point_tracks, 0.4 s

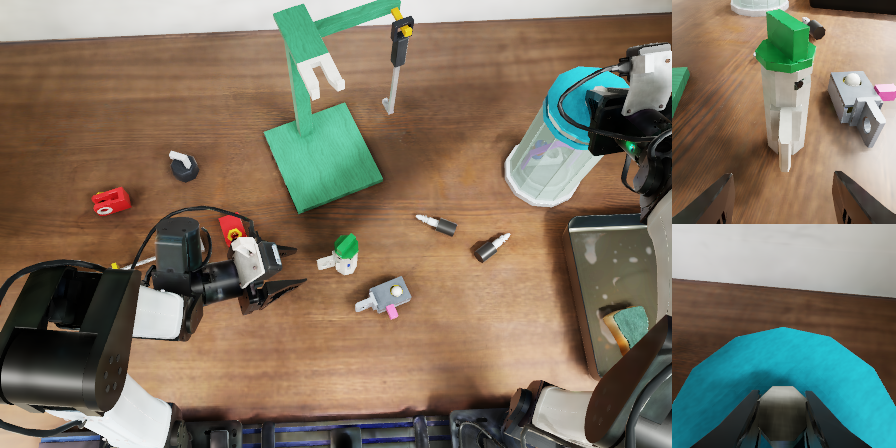R 360 -173 761, -14 -61 78, 99 -17 4, 22. L -65 67 860, 90 -15 41, 31 88 -36, 49. Camera 890, -1 -36 -93
0: (650.0, 140.8, 0.668)
1: (584.8, 99.3, 0.760)
2: (614.4, 94.5, 0.762)
10: (217.0, 282.5, 0.811)
11: (300.3, 288.2, 0.848)
12: (287.5, 247.3, 0.873)

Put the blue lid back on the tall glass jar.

0: (648.4, 141.8, 0.672)
1: (591.1, 99.8, 0.766)
2: (605.1, 97.6, 0.767)
10: (217.0, 282.5, 0.811)
11: (300.3, 288.5, 0.848)
12: (287.5, 247.1, 0.873)
